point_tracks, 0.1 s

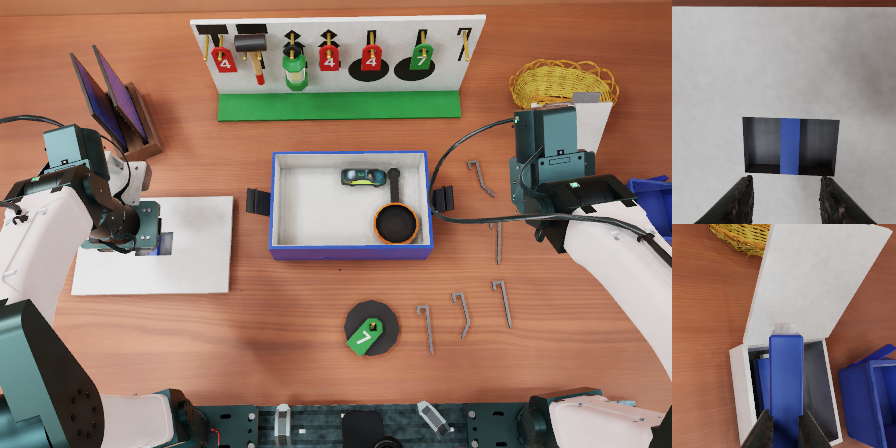R 321 -81 718, 48 -27 84, 87 -1 -50, 13. L -299 16 764, -3 18 98, 100 -2 3, 33. Camera 795, -1 -32 -95
0: (547.9, 185.3, 0.618)
1: (545.4, 168.9, 0.726)
2: (570.0, 167.4, 0.710)
10: (109.2, 220.0, 0.646)
11: (159.6, 234.3, 0.765)
12: (124.5, 235.0, 0.763)

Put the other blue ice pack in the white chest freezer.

0: (563.7, 190.7, 0.638)
1: (576.2, 177.3, 0.737)
2: (590.9, 175.1, 0.724)
10: (109.4, 220.1, 0.646)
11: (159.3, 234.5, 0.765)
12: (125.0, 235.1, 0.763)
